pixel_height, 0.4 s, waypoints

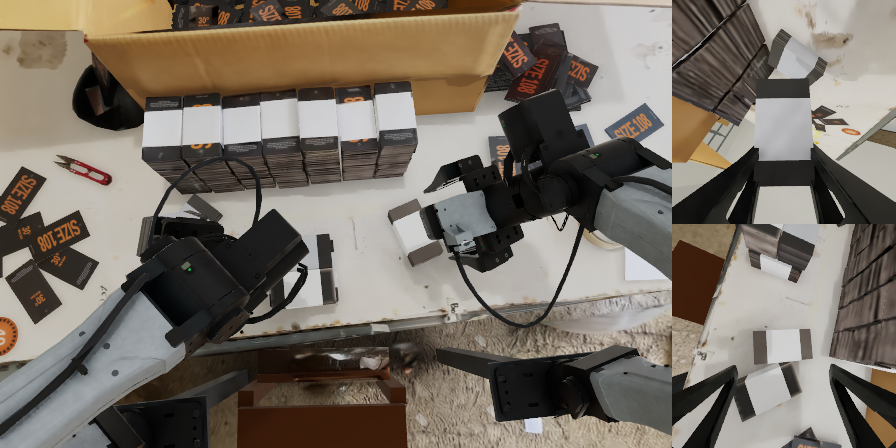R 155 622 144, -52 85 -4, -35 -18 92, 97. L -210 547 105, -56 67 48, -26 41 -87, 46. Camera 707, 0 97 22, 100 0 0

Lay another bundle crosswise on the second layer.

R443225077499499499501 L184266163529464455487
